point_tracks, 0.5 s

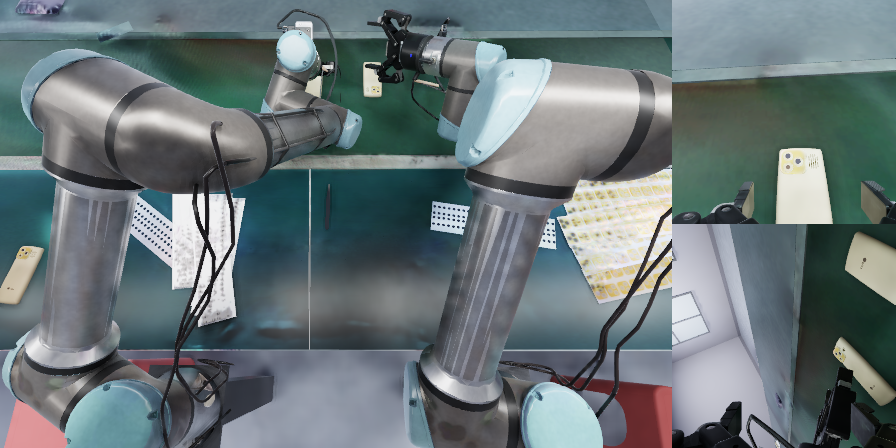R 79 -438 829, -74 -41 53, -1 80 60, 88. L -70 -432 966, 4 -29 96, 100 4 -3, 87. Camera 769, -1 -39 -92
0: (410.3, 51.7, 0.766)
1: (369.9, 19.3, 0.797)
2: (366.8, 68.5, 0.862)
10: (306.5, 65.6, 0.851)
11: (330.3, 72.9, 0.965)
12: (292.7, 71.9, 0.967)

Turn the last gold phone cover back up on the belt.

10: (305.8, 63.4, 0.841)
11: (330.0, 71.0, 0.954)
12: (291.9, 70.0, 0.957)
